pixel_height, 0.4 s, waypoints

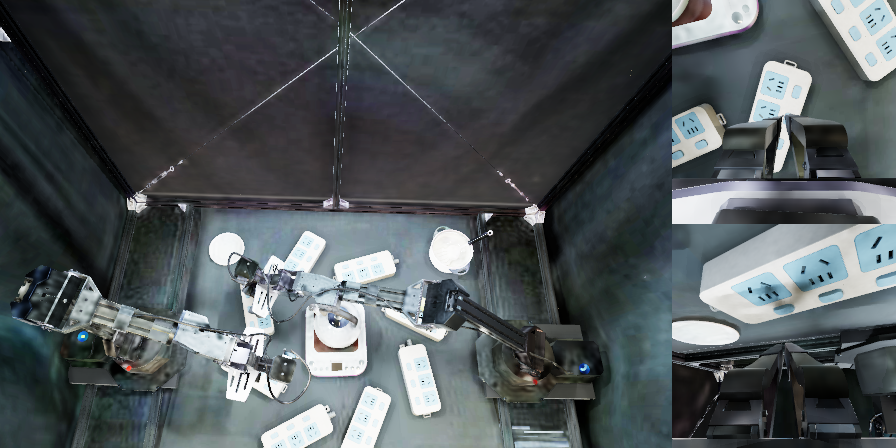R -208 1173 380, -71 68 17, -27 -4 -96, 0. L -153 1121 165, 17 98 -5, -19 -2 -98, 0. Camera 1247, 2 90 44, 100 -2 0

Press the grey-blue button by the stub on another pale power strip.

R245291066500500499500 L255369130500497500500
